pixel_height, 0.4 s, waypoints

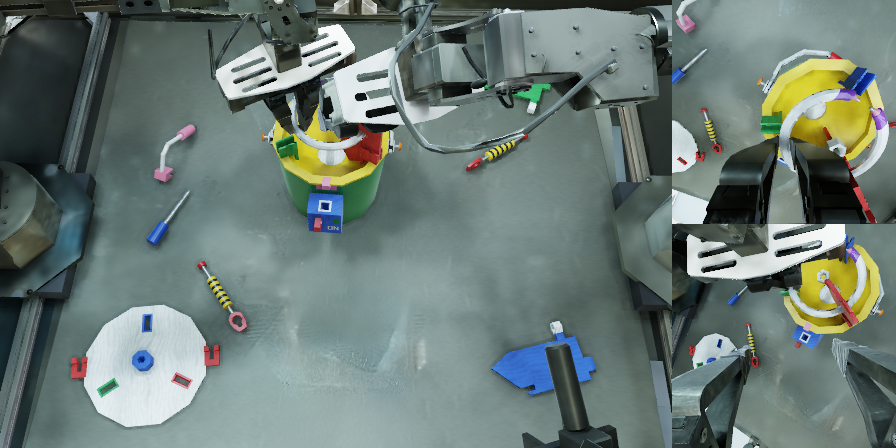R 15 528 381, -48 80 37, 85 32 42, 63. L -55 644 450, 0 100 0, 89 0 45, 9. Camera 836, -1 90 44, 100 1 0

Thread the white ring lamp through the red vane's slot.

R355114308500500500501 L295125190498500498491
